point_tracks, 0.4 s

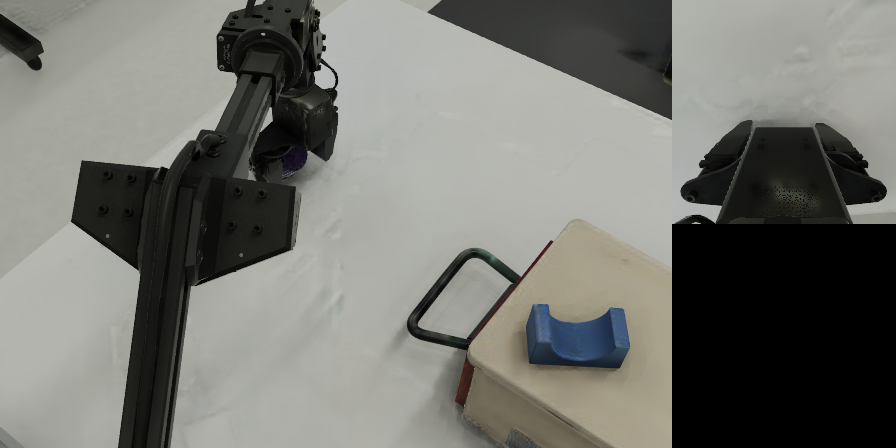R -37 -57 787, 0 62 79, -70 56 -44, 50. Camera 619, 0 -61 -79
0: (288.5, 58.9, 0.693)
1: (322.1, 140.6, 0.803)
2: (265.9, 181.6, 0.772)

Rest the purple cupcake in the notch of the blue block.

0: (288.5, 59.6, 0.693)
1: (316.1, 145.6, 0.800)
2: (272.2, 177.6, 0.776)
